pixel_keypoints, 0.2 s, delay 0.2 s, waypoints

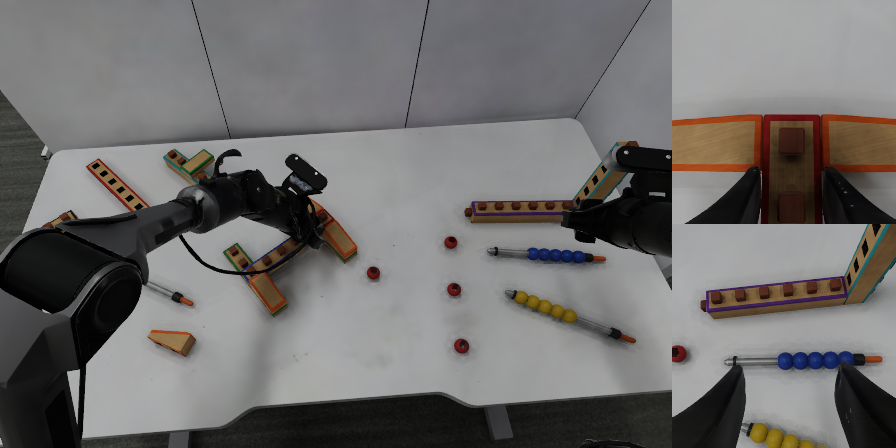R 357 -10 591, 7 -12 99, 100 8 -6, 46. L -45 -1 771, 40 19 90, 64 64 -42, 30. Camera 704, -1 -54 -84

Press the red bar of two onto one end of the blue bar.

R808445531725461529784440523 L441478499487516496465481504
